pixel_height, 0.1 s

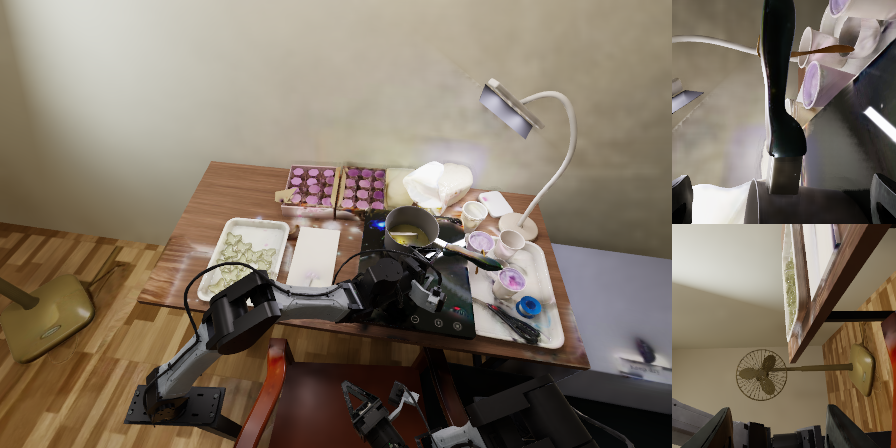R 25 761 153, -60 8 80, 8 100 -3, 45. L 236 689 419, 84 14 52, -1 97 -24, 88. Camera 847, 0 78 62, 100 0 0

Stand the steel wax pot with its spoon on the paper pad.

R351391081500497497501 L437266156508506498501
